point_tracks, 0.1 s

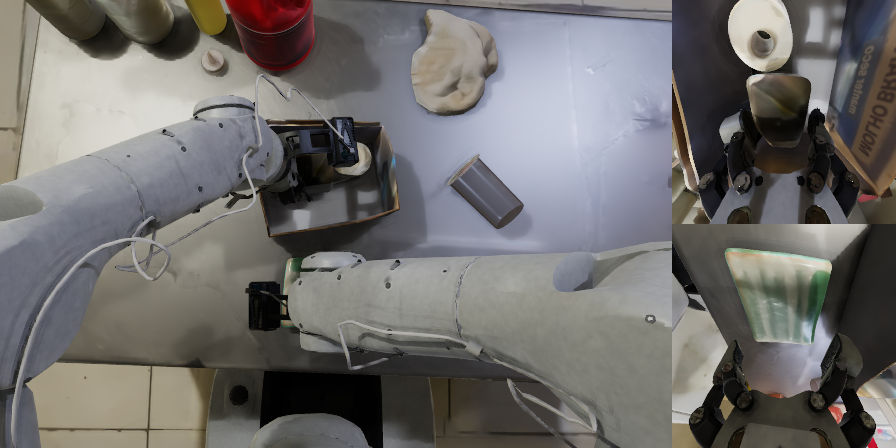R -2 106 779, -2 9 100, -3 -100 9, 112. L -58 -82 809, 28 4 96, 16 98 -9, 68. Camera 861, 2 -9 -100
0: (336.1, 294.7, 0.659)
1: (336.2, 332.4, 0.773)
2: (333.4, 249.1, 0.785)
10: (271.1, 163.1, 0.694)
11: (305.0, 200.6, 0.805)
12: (297.0, 148.9, 0.812)

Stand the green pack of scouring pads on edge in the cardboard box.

0: (336.1, 294.7, 0.659)
1: (336.2, 335.2, 0.773)
2: (333.3, 246.6, 0.785)
10: (271.0, 162.9, 0.693)
11: (305.0, 200.8, 0.804)
12: (296.9, 148.4, 0.812)
